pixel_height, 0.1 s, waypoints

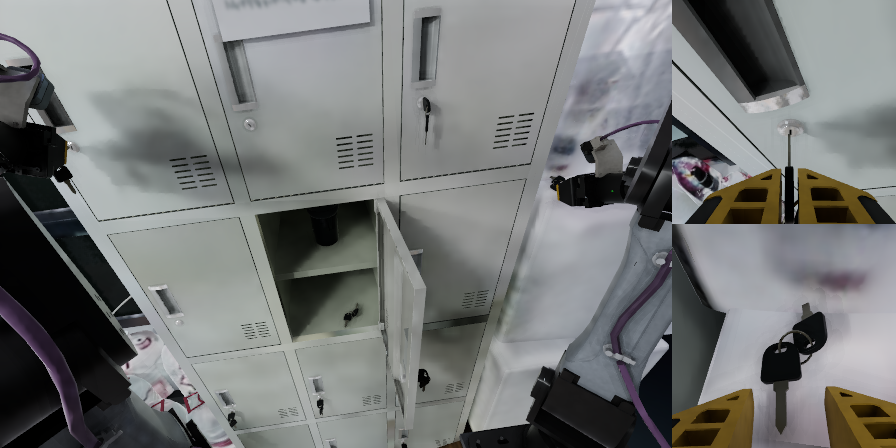R 485 358 596, -15 46 88, 99 0 16, 32. L -442 115 438, -22 36 91, 94 34 9, 4. Camera 727, -6 56 83, 100 10 0

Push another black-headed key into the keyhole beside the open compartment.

R569191365499501501499 L051149612500501500496
